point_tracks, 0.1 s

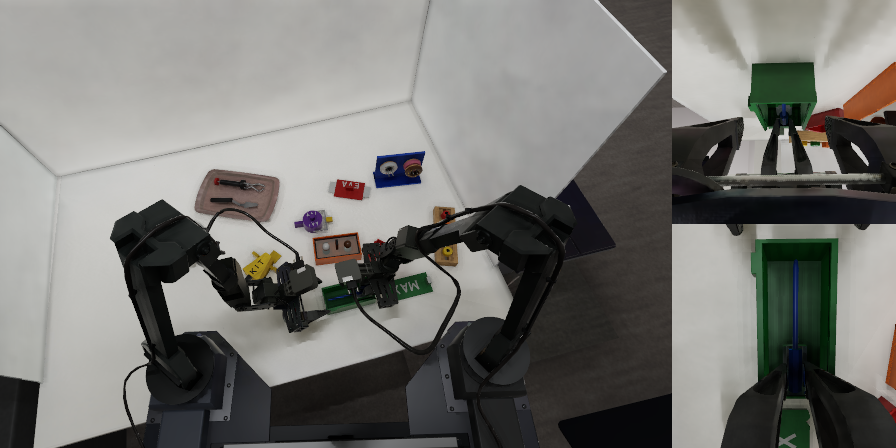R 72 158 940, -31 52 79, -24 -85 47, 10. L -36 171 905, 74 13 66, -24 -86 44, 67. Camera 942, -1 -47 -88
0: (386.2, 268.0, 0.845)
1: (367.2, 295.2, 0.933)
2: (363.8, 283.7, 0.947)
10: (277.3, 296.6, 0.826)
11: (316.6, 279.8, 0.924)
12: (324.8, 315.2, 0.886)

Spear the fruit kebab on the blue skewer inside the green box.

0: (392.3, 263.6, 0.804)
1: (370.6, 289.6, 0.895)
2: (368.4, 281.5, 0.905)
10: (277.4, 296.6, 0.826)
11: (316.6, 279.7, 0.924)
12: (324.8, 315.3, 0.885)
